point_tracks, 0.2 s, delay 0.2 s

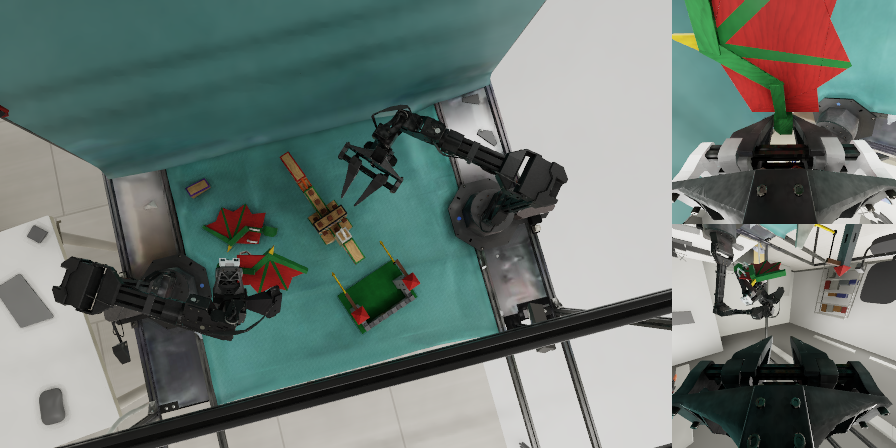R 33 -59 1115, -55 84 4, 84 55 0, 28. L -268 108 1226, -20 -54 82, -15 84 52, 28. Camera 1495, 1 -12 -99
0: (380.4, 152.7, 1.111)
1: (341.8, 191.9, 1.115)
2: (359.8, 203.7, 1.116)
10: (228.1, 300.4, 1.127)
11: (226.6, 275.7, 1.238)
12: (227.4, 260.3, 1.213)

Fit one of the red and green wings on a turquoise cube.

0: (379.3, 153.2, 1.117)
1: (341.0, 192.2, 1.122)
2: (358.7, 203.8, 1.121)
10: (236.5, 299.3, 1.086)
11: (242.9, 255.7, 1.166)
12: (239.8, 251.1, 1.150)
